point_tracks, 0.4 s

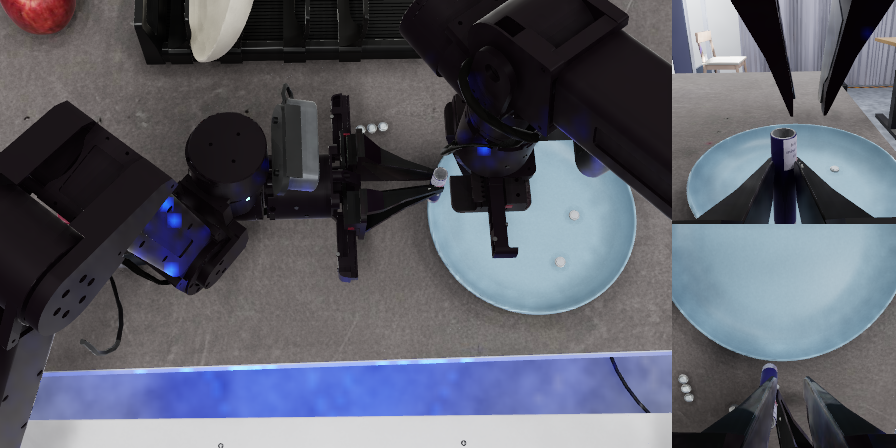R 115 -34 769, -2 31 95, 4 95 -31, 17. L 83 -36 806, 100 -3 4, 4 95 -30, 12. Camera 845, 2 -30 -95
0: (498.8, 124.5, 0.655)
1: (470.2, 163.2, 0.775)
2: (473.8, 204.2, 0.763)
10: (293.8, 187.7, 0.802)
11: (430.6, 200.4, 0.801)
12: (428.0, 166.8, 0.811)

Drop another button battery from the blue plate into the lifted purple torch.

0: (593.2, 201.6, 0.717)
1: (552.9, 225.1, 0.837)
2: (557.7, 265.4, 0.825)
10: (294.0, 187.4, 0.802)
11: (430.4, 193.9, 0.803)
12: (428.7, 172.6, 0.809)
